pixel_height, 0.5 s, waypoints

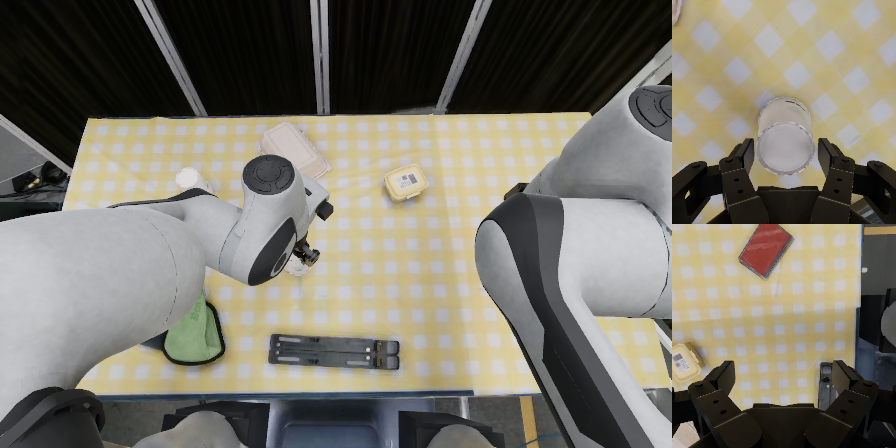R 255 565 177, 1 100 -1, -5 -1 -100, 85. L -92 788 255, 0 100 0, 76 0 -65, 57. Camera 879, 0 93 37, 100 0 0

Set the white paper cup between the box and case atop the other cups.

L296253057500499500500
